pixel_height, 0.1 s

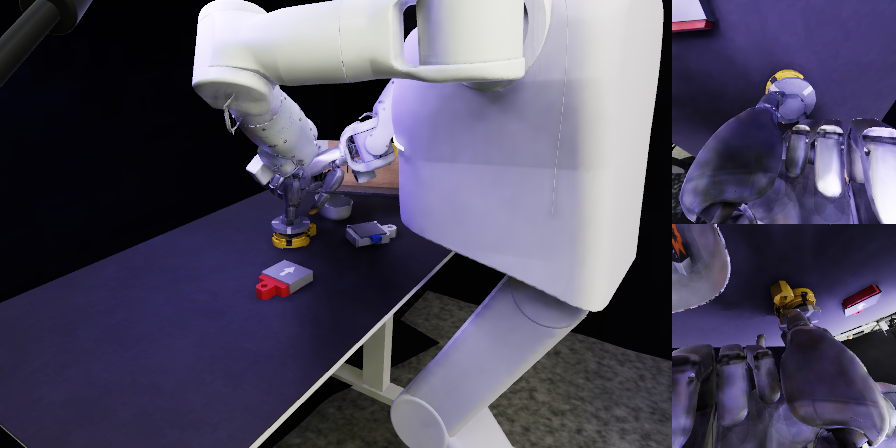R -76 438 1118, -33 93 -19, 80 17 -58, 45, tips -48 -70 200, -45 -123 199, -21 -78 100, -1 -80 94, 19 -82 88. L -108 436 1048, -25 97 1, 0 -1 100, 37, tips -33 80 200, -33 129 201, -12 79 104, 7 80 96, 27 83 87. Camera 498, 0 40 92, 100 0 0

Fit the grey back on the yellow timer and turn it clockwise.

R304205060500500500503t500500500i500501500m500500500l500500500 L287220053500500500492t500500500i500500500l500500500
